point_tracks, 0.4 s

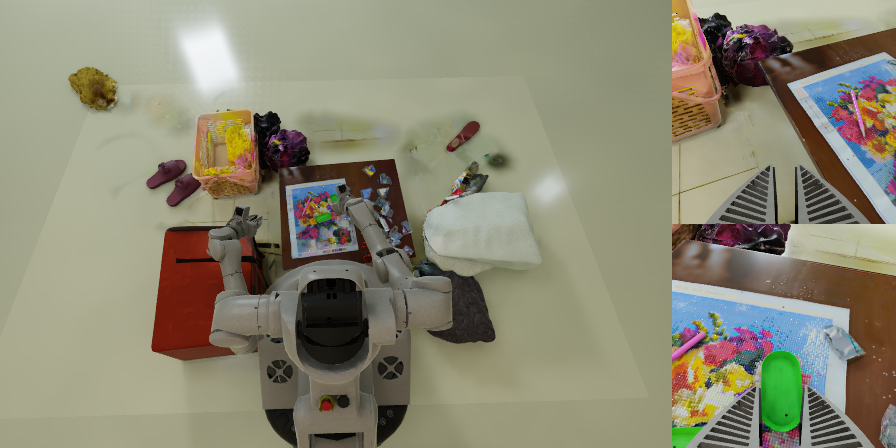R 6 -102 1676, -22 -14 97, 93 -33 17, 36. L -336 -26 1537, 20 -26 94, 96 25 -14, 17. Camera 1484, 0 -46 -89
0: (343.3, 204.6, 1.560)
1: (331.7, 204.3, 1.672)
2: (342.7, 200.5, 1.681)
10: (245.9, 225.3, 1.424)
11: (262.2, 219.1, 1.535)
12: (254.2, 217.0, 1.540)

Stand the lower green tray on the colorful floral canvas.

0: (342.8, 204.2, 1.560)
1: (332.1, 203.5, 1.672)
2: (341.2, 200.4, 1.679)
10: (246.0, 225.4, 1.424)
11: (262.3, 219.2, 1.535)
12: (254.1, 217.0, 1.540)
